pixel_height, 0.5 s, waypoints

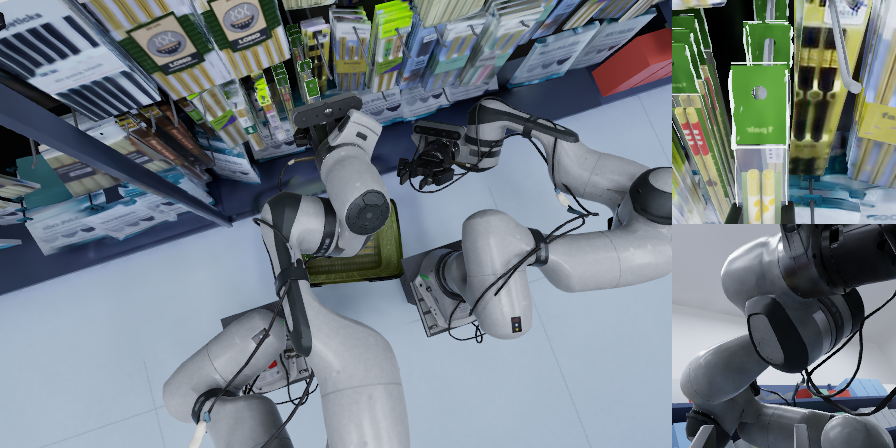R 177 795 207, -54 -64 -55, -84 42 33, 43. L -33 737 338, -23 64 73, 95 0 30, 22. Camera 1514, 1 99 14, 100 -1 0

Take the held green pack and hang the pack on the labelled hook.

R412182719500500500499 L316109762517500506478
